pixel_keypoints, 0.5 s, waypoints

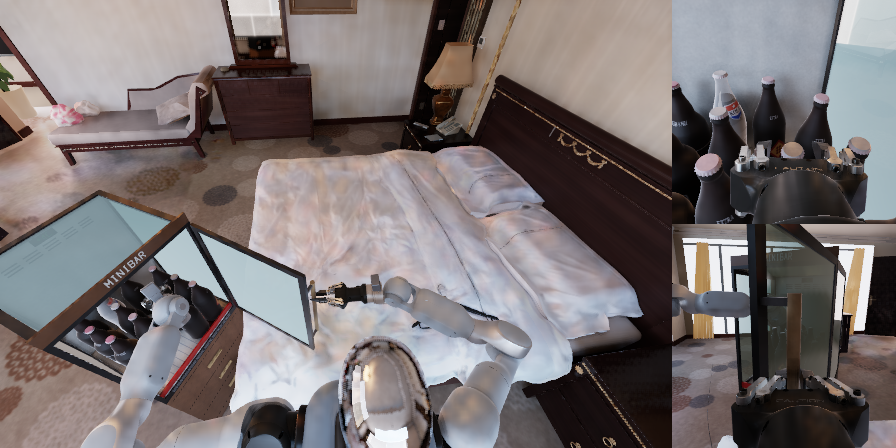R -81 260 921, -99 10 9, -1 -72 70, 17. L -729 275 1036, -69 0 72, 59 -59 56, 55. Camera 1261, 1 -70 -72

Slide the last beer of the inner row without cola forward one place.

R512604500478611508479604495 L316603513322584517301607509
